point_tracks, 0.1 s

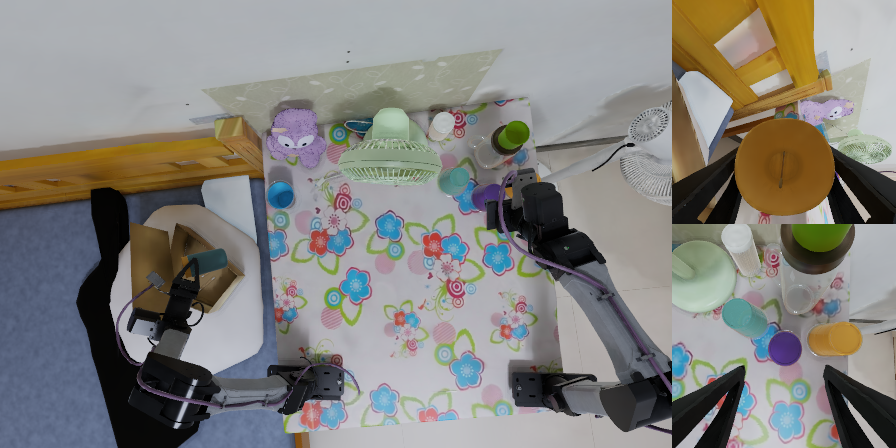R 393 -54 898, -3 -44 90, 98 -17 -5, 78. L -382 108 1039, 24 -94 26, 36 -16 -92, 68. Camera 1057, -7 -7 -99
0: (530.3, 223.4, 0.791)
1: (484.3, 204.5, 0.901)
2: (526.7, 197.2, 0.896)
10: (178.1, 308.6, 1.008)
11: (193.9, 263.0, 0.998)
12: (193.3, 265.2, 1.079)

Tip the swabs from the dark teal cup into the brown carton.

0: (530.3, 223.4, 0.790)
1: (484.4, 204.4, 0.901)
2: (526.6, 197.2, 0.896)
10: (180.8, 309.3, 1.026)
11: (194.9, 264.1, 1.018)
12: (196.3, 267.0, 1.098)
